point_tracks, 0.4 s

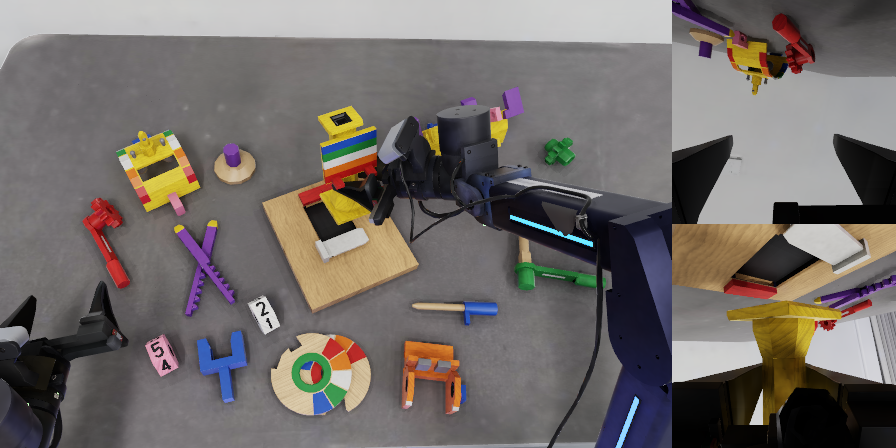R 12 -64 718, -89 -4 46, -35 70 -62, 33. L -327 91 608, -10 -72 68, -98 21 8, 87. Camera 700, 2 -51 -86
0: (426.1, 178.8, 0.662)
1: (350.7, 167.3, 0.734)
2: (337.9, 191.4, 0.701)
10: (34.5, 394.0, 0.527)
11: (24.1, 307.6, 0.612)
12: (107.0, 290.4, 0.604)

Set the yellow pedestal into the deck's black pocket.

0: (409.6, 180.5, 0.669)
1: (332.9, 179.4, 0.732)
2: (328.0, 188.3, 0.719)
